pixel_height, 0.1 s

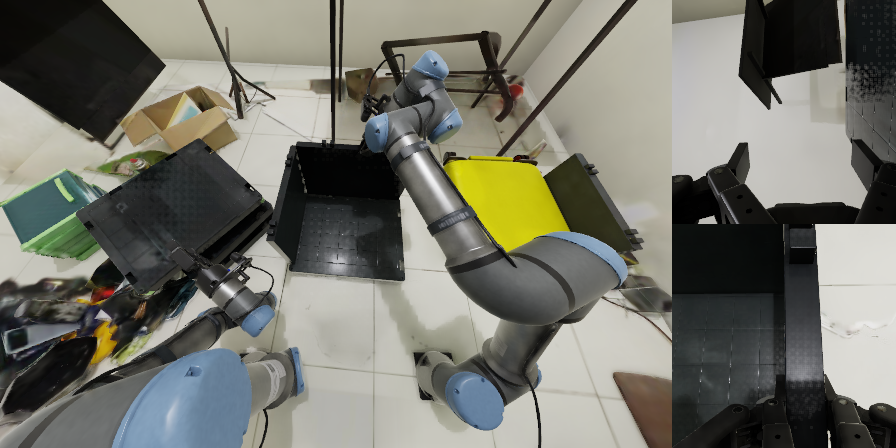R 86 516 529, -46 89 4, 9 0 100, 26. L -431 496 160, -78 -16 61, -16 99 6, 78. Camera 865, 0 91 42, 100 0 0

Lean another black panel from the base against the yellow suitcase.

R362151363500500500474 L180247369500500500501
